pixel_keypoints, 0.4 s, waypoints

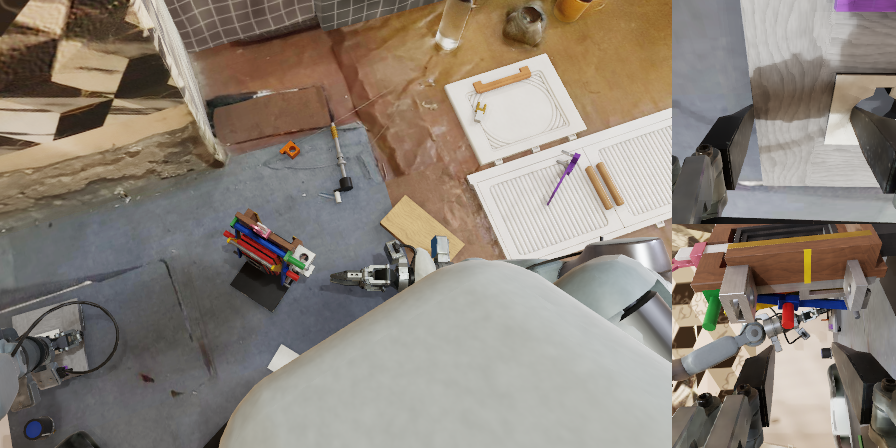R -1 112 1065, -100 -1 -2, -3 31 95, 39. L -600 256 1148, -8 5 100, -96 28 -9, 60. Camera 1202, 0 -29 -96

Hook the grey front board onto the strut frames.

R557581500500576497499586503 L188681432202673440234658439
